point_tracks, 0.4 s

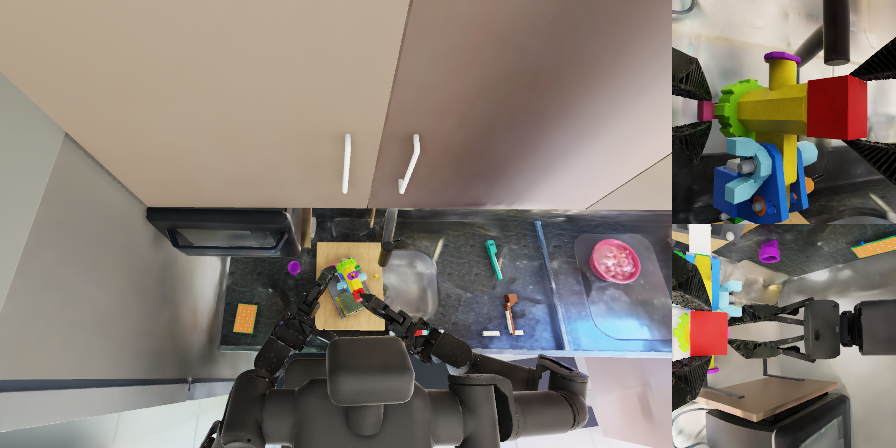R 82 227 1133, -81 -54 23, 1 -41 -91, 40. L -14 144 1172, 51 -79 34, 2 40 92, 19. Camera 1347, 1 -38 -92
0: (394.4, 319.4, 1.105)
1: (361.3, 298.6, 1.160)
2: (362.8, 294.2, 1.105)
10: (312.0, 300.3, 1.131)
11: (331.9, 270.2, 1.190)
12: (331.6, 266.7, 1.154)

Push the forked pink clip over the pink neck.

0: (394.4, 319.3, 1.105)
1: (361.8, 297.1, 1.142)
2: (362.3, 295.6, 1.123)
10: (312.5, 300.4, 1.131)
11: (332.3, 270.7, 1.195)
12: (331.9, 266.2, 1.149)
